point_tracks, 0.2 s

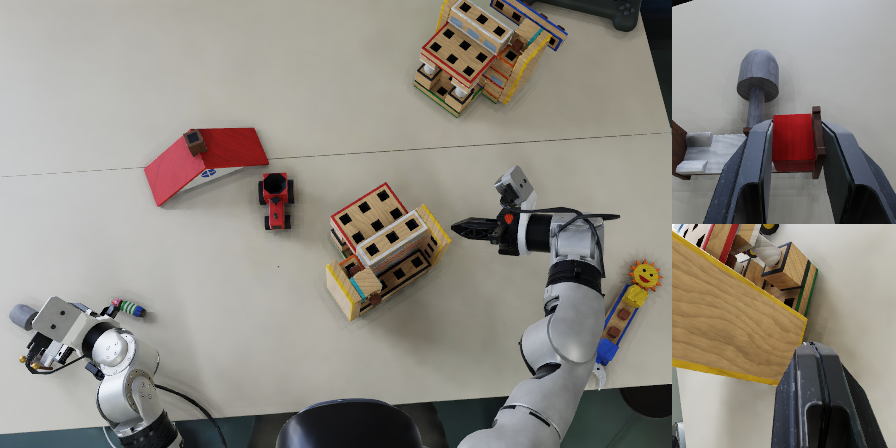R 182 5 933, -86 -6 50, 48 -38 79, 0. L -393 133 908, -76 -22 61, 48 -83 29, 25. Camera 950, 0 -31 -95
0: (542.8, 233.0, 0.873)
1: (457.0, 230.1, 0.925)
2: (461.5, 224.9, 0.941)
10: (107.0, 345.1, 0.835)
11: (71.6, 303.3, 0.915)
12: (52.7, 330.7, 0.902)

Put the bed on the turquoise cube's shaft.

0: (542.9, 233.0, 0.873)
1: (457.1, 230.1, 0.925)
2: (461.6, 224.9, 0.941)
10: (107.4, 354.2, 0.832)
11: (69.6, 316.5, 0.911)
12: (56.7, 335.8, 0.902)
